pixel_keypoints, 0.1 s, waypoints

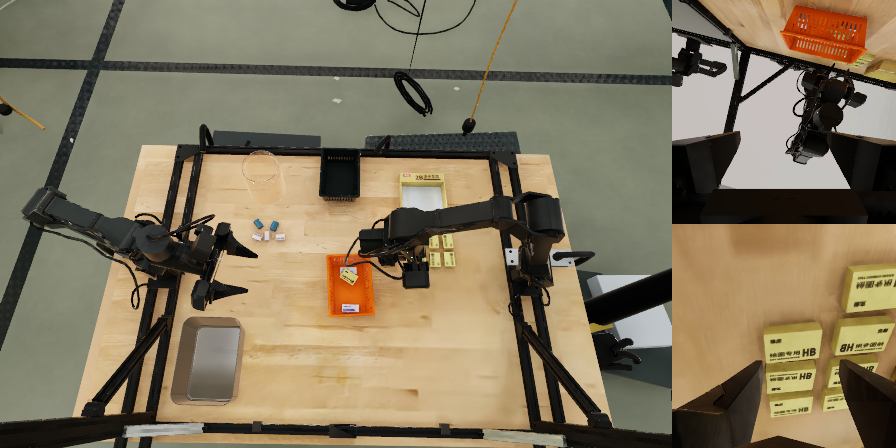R 209 79 1011, 31 26 92, -1 -96 27, 41. L -185 102 836, 96 24 12, 12 -78 62, 80. Camera 1009, 0 -40 -92

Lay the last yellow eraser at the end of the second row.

R577526477585558480583527479 L355553497418543499406604499
